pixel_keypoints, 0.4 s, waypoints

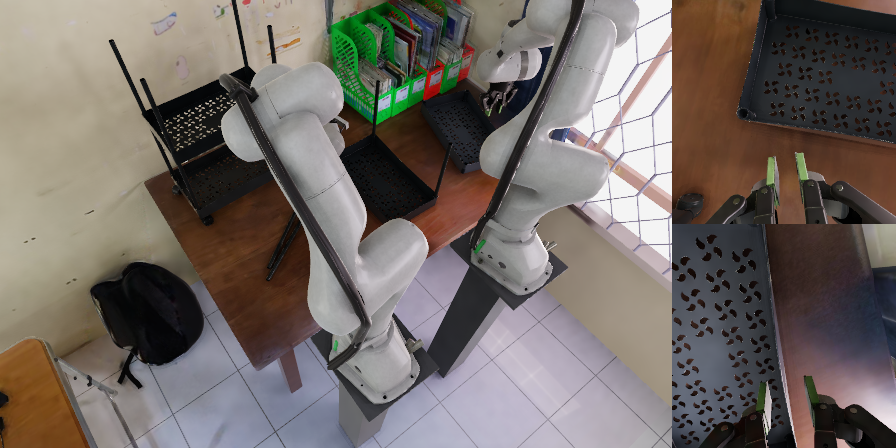R 565 -408 1633, 6 55 84, 95 -30 13, 36. L -18 -196 1466, 30 21 93, 79 49 -36, 21. Camera 1219, -1 -56 -83

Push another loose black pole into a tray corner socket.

L466419479478460472464451473
